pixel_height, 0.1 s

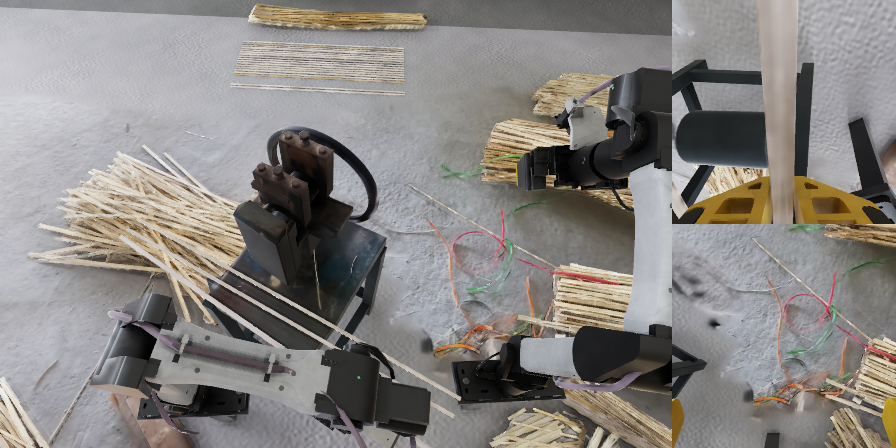R 374 547 427, -1 87 49, 100 -1 4, 94. L 15 725 110, 0 98 20, -53 16 -83, 9. Camera 1144, 0 86 52, 100 0 0

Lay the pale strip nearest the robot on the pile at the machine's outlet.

R556175597 L346387453497497500496
